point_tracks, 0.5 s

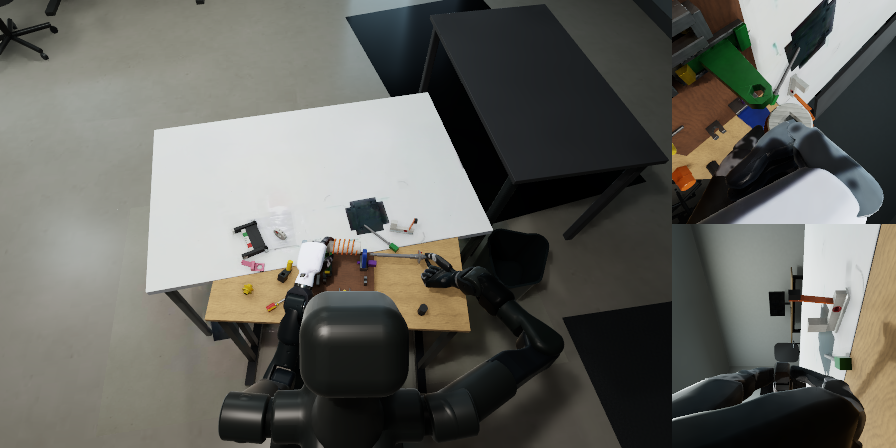R 300 105 1319, -45 -76 46, -2 52 85, 11, tips -22 110 162, -23 142 178, -27 98 112, -47 103 114, -64 103 107. L -14 80 1278, 75 -11 65, 4 -97 -22, 45, tips 48 103 159, 50 171 163, 42 111 103, 62 113 95, 77 117 89. Camera 1272, 0 -52 -85
0: (446.8, 285.5, 1.264)
1: (426.8, 253.4, 1.306)
2: (424.9, 257.6, 1.332)
3: (-0.022, 0.110, 0.162)
4: (-0.023, 0.142, 0.178)
5: (-0.027, 0.098, 0.112)
6: (-0.047, 0.103, 0.114)
7: (-0.064, 0.103, 0.107)
10: (302.0, 255.0, 1.200)
11: (332.2, 239.1, 1.271)
12: (331.4, 258.5, 1.285)
13: (0.048, 0.103, 0.159)
14: (0.050, 0.171, 0.163)
15: (0.042, 0.111, 0.103)
16: (0.062, 0.113, 0.095)
17: (0.077, 0.117, 0.089)

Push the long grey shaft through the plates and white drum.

0: (446.8, 285.0, 1.265)
1: (426.2, 253.7, 1.310)
2: (424.9, 256.3, 1.327)
3: (-0.022, 0.109, 0.162)
10: (304.3, 256.1, 1.207)
11: (333.6, 247.7, 1.285)
12: (333.3, 253.7, 1.289)
14: (0.050, 0.170, 0.163)
